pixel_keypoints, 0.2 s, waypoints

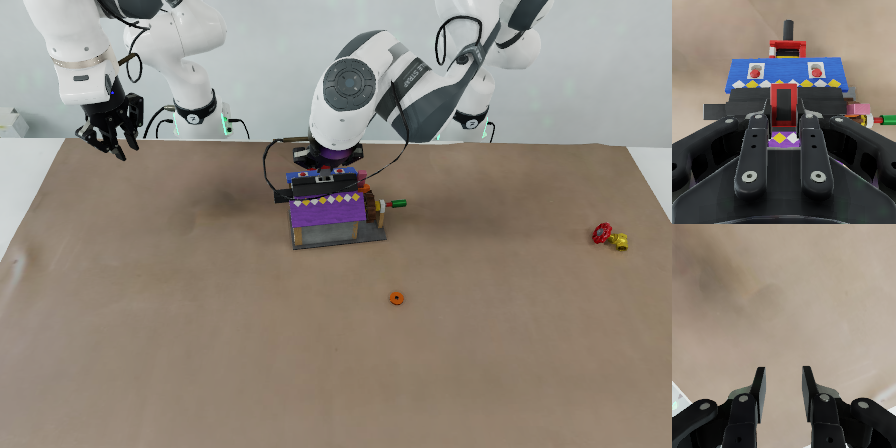R -408 -145 847, -4 60 80, -50 68 -54, 32. L -23 -119 897, -11 17 98, 99 -8 13, 23. Camera 853, 3 -60 -80

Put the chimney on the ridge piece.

R268312500301378498283399502 L495390509494419506485420509
